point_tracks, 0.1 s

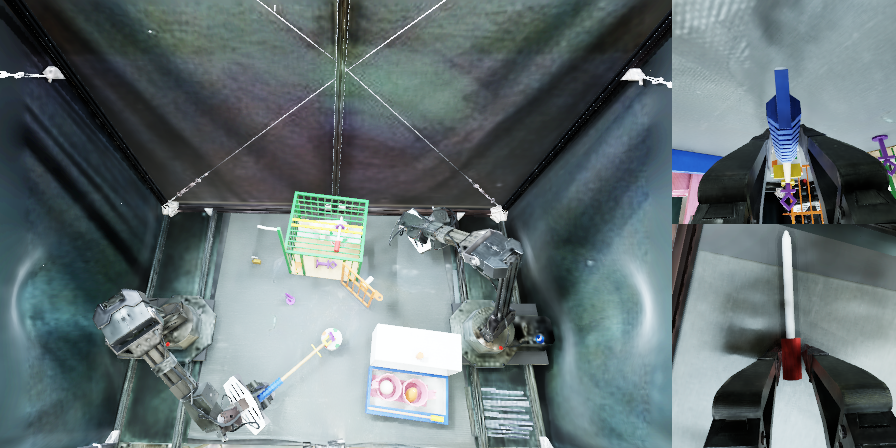R 302 51 1337, 44 27 86, 29 86 -42, 14. L -188 468 1069, 37 9 92, -64 -70 33, 20. Camera 1234, 2 -44 -90
0: (412.9, 229.8, 1.234)
1: (420.0, 234.3, 1.344)
2: (423.7, 242.8, 1.330)
10: (244.0, 405.3, 0.958)
11: (265.2, 384.5, 1.076)
12: (273.5, 396.4, 1.063)

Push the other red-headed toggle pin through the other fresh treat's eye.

0: (412.9, 229.8, 1.234)
1: (420.8, 236.0, 1.341)
2: (422.9, 241.0, 1.333)
10: (246.1, 403.2, 0.960)
11: (269.1, 385.6, 1.074)
12: (273.3, 391.6, 1.068)
